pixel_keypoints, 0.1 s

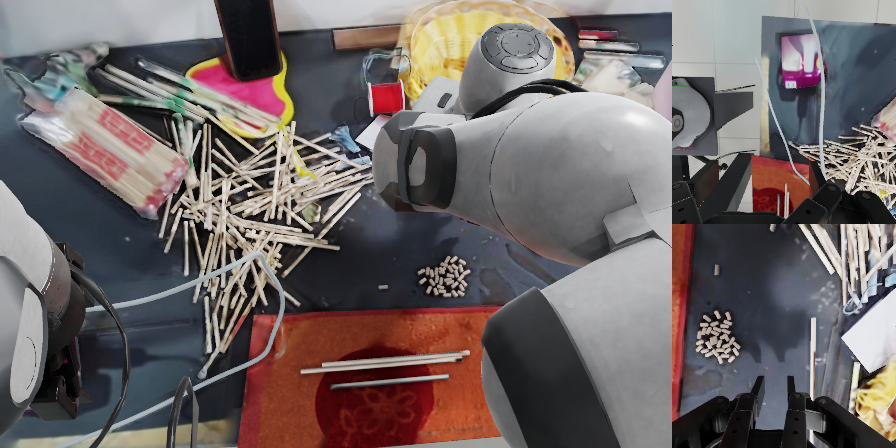R 171 -30 1074, 0 39 92, -22 -90 38, 27. L -243 122 772, 1 41 91, -9 -91 41, 88. Camera 1027, 0 -41 -91

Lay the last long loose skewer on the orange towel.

R646376517638467513626419516 L206632500250610500246774500
